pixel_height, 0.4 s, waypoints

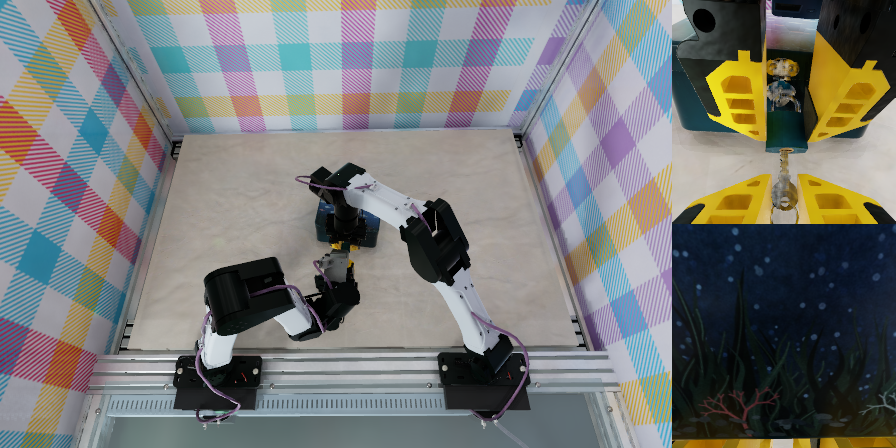R 3 903 467, -1 99 -14, 99 -1 -13, 24. L -5 913 425, 20 30 93, 98 -12 -17, 13. Camera 966, -2 86 51, 100 3 0

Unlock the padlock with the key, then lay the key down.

R346246063500500500484 L343261054500500500487
